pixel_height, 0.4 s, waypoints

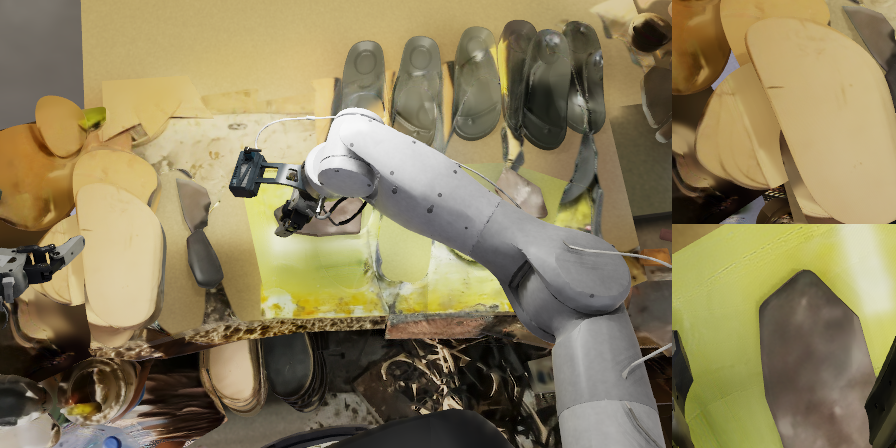R -82 894 389, -44 90 6, 21 4 98, 90. L -394 709 277, 7 59 80, 99 2 -11, 126. Camera 957, 0 93 38, 100 0 0

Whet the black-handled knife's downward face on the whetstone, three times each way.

R261215070497529512498
